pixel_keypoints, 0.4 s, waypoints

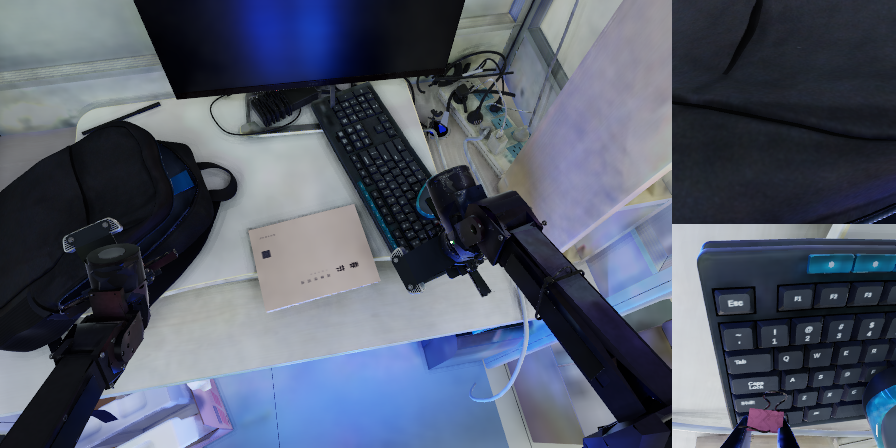R 190 47 732, 6 20 98, -45 -87 20, 15. L -353 64 706, -47 -31 83, 83 -49 28, 0. Camera 807, 1 -44 -90

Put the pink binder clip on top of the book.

R598514512583538514577523508 L294611502296556502285566502
